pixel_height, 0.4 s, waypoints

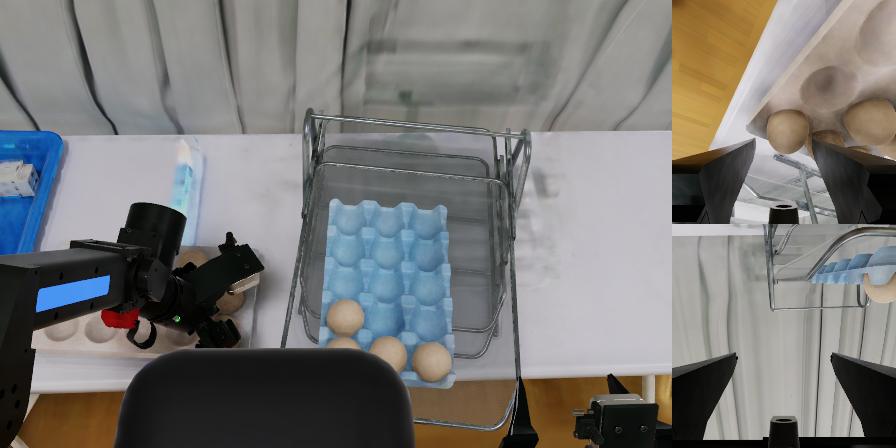R 235 613 264, -5 12 99, -100 -1 -5, 86. L -124 801 426, 38 89 23, -55 2 83, 53. Camera 856, 2 80 59, 100 -3 0

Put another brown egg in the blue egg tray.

R567390243 L222328047501499500501
